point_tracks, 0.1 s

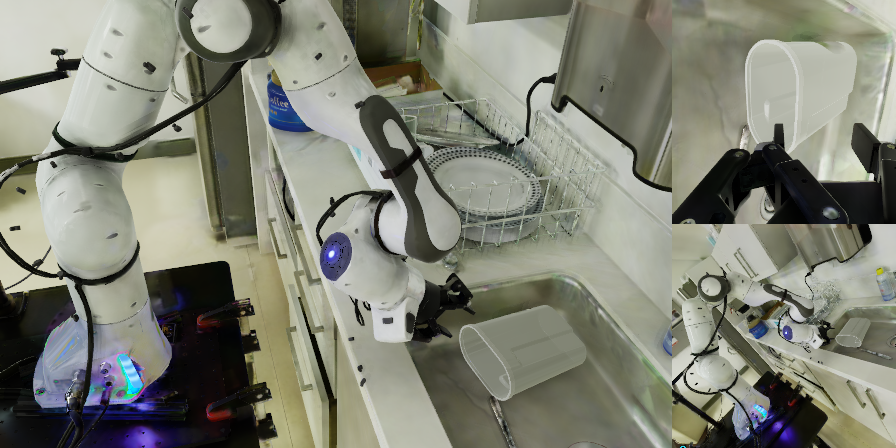R 223 177 1114, 66 38 65, 64 -74 -22, 57. Camera 848, 0 -80 -60
0: (420.8, 301.5, 1.035)
1: (443.6, 335.5, 1.122)
2: (472.3, 305.9, 1.105)

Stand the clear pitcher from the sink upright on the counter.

0: (436.8, 310.5, 1.058)
1: (457.6, 345.5, 1.142)
2: (486.6, 316.9, 1.126)
